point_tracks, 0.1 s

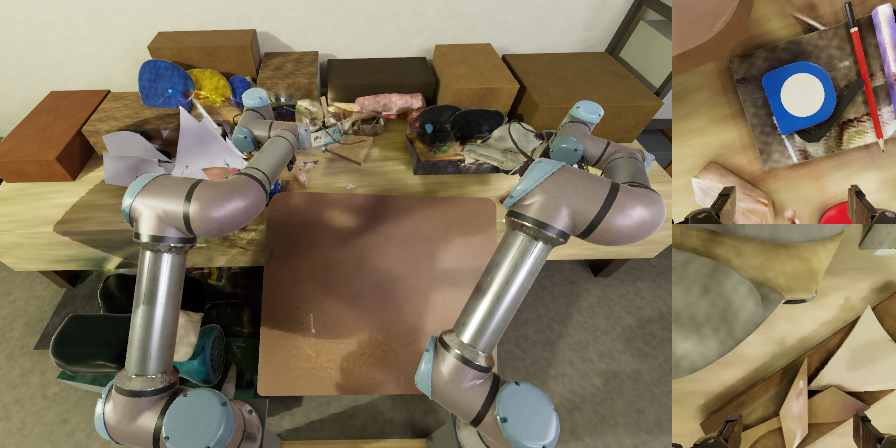R 702 -145 1186, 1 55 84, 100 -1 -1, 88. L -211 -214 1258, 10 53 84, -93 -26 28, 88. Camera 922, -2 -63 -78
0: (551.9, 159.0, 1.085)
1: (518.8, 183.3, 1.186)
2: (549.4, 182.8, 1.185)
10: (271.4, 143.9, 1.157)
11: (267.4, 164.1, 1.273)
12: (292.6, 170.3, 1.243)

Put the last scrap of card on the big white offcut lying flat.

0: (551.9, 159.0, 1.085)
1: (518.9, 183.2, 1.186)
2: (549.4, 182.8, 1.185)
10: (303.6, 144.4, 1.164)
11: (300.9, 161.8, 1.288)
12: (321.3, 173.7, 1.240)
